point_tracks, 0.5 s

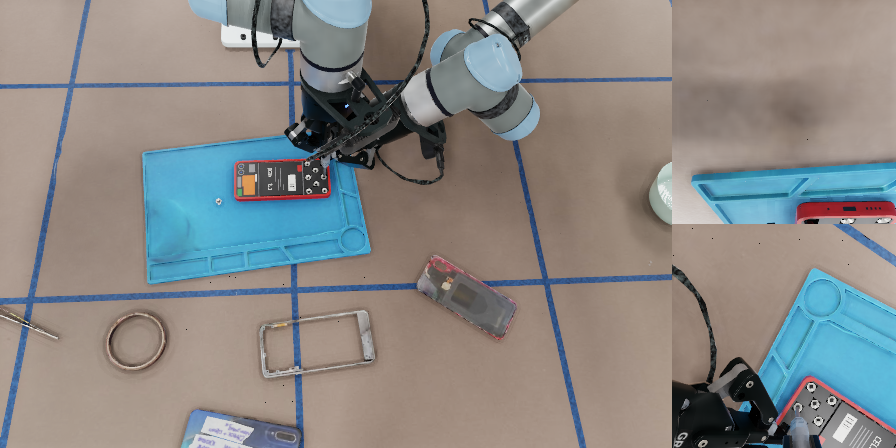R -15 -118 822, -5 41 91, -81 52 -28, 15. L -15 -125 905, -75 31 58, 6 91 -40, 22. Camera 805, 5 -41 -91
0: (329.2, 97.8, 0.713)
1: (335.1, 141.2, 0.827)
2: (316.7, 152.1, 0.818)
10: (384.4, 120.0, 0.835)
11: (327.6, 160.7, 0.897)
12: (326.3, 139.3, 0.914)

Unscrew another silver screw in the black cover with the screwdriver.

0: (327.6, 100.0, 0.719)
1: (329.6, 144.8, 0.831)
2: (319.5, 151.6, 0.825)
10: (383.4, 121.3, 0.839)
11: (326.8, 161.7, 0.901)
12: (325.5, 140.4, 0.917)
